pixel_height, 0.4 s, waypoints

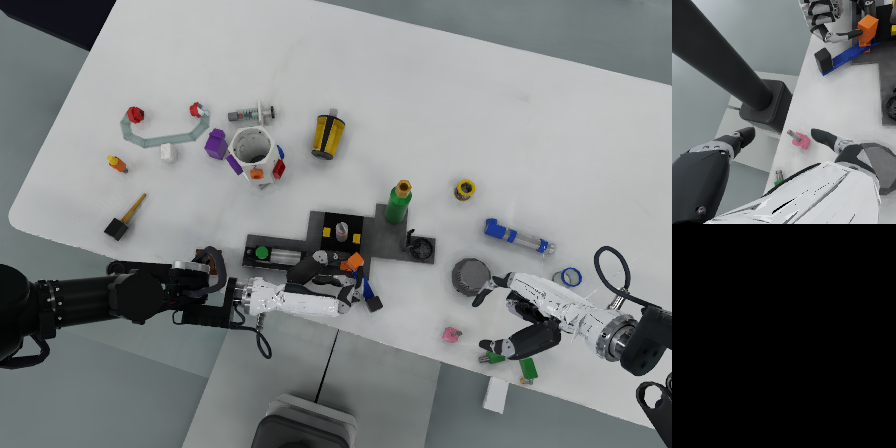R 182 631 43, -68 69 -25, -1 34 94, 49, tips 0 94 197, -1 172 206, -11 117 143, -31 122 144, -48 129 144. L 14 704 137, 66 35 67, 69 8 -72, 18, tips 26 106 197, 28 157 205, 31 119 145, 50 121 142, 66 128 140. Camera 760, -2 96 27, 100 2 0

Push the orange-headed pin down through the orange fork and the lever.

R482321129500500500506t500501500i500499500 L354264049500500500482t500500500r500500500
